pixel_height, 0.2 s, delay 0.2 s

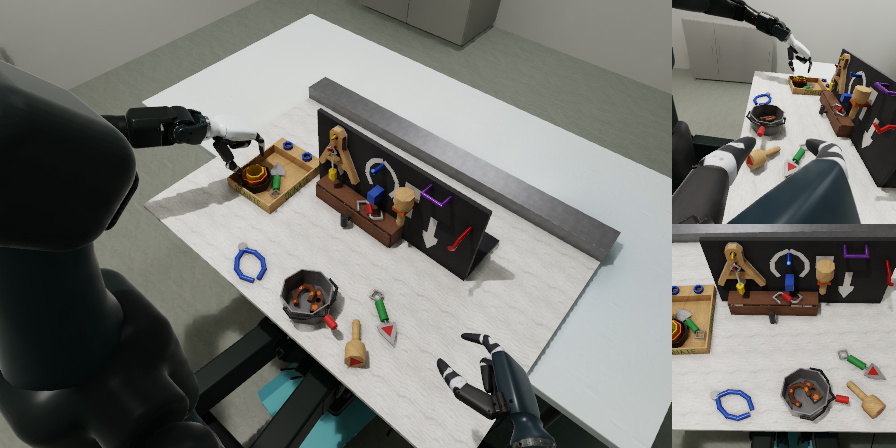R 184 685 311, -64 27 72, 72 -13 68, 49, tips -5 57 202, 1 120 199, -12 80 139, -35 88 135, -57 99 133. L -220 842 899, 20 96 -18, 64 2 77, 68, tips -18 62 174, -8 180 172, 5 111 123, 28 117 119, 51 127 115. Camera 942, 0 77 63, 100 0 0

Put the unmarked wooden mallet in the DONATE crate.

R455349257500500500505t500501500i500499500r500500500 L261157137468484466507t500500500i500500500
